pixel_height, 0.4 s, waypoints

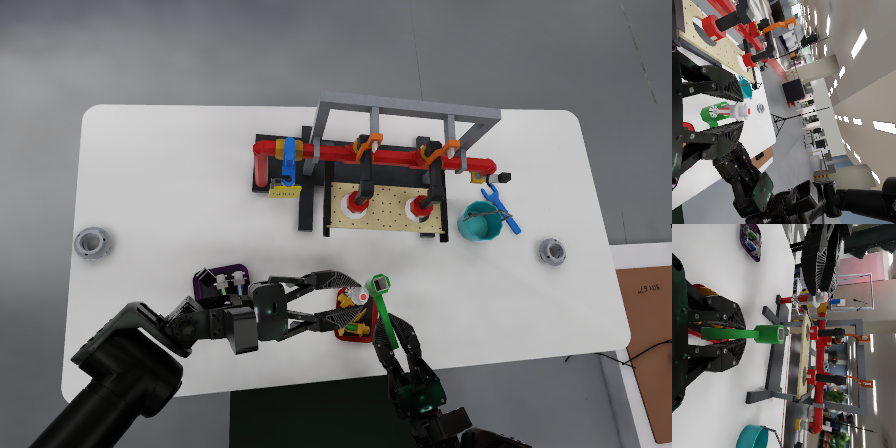R 217 755 21, -29 25 92, 95 0 30, 14. L 137 649 56, 98 14 16, 12 26 -96, 29. Camera 850, 16 95 25, 99 -16 0

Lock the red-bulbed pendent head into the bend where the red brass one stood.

R386321095500500500486 L384285192477482479479
